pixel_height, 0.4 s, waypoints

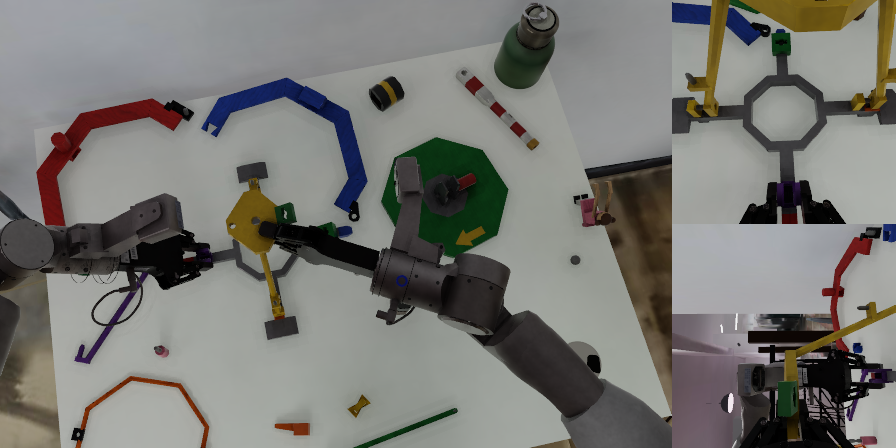R -82 797 251, -95 0 30, 0 100 0, 10. L -188 930 257, 69 71 15, 21 0 -98, 20. Camera 960, 0 95 31, 100 0 0

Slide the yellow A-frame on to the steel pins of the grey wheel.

R268230163500500500490 L202257030500500500480
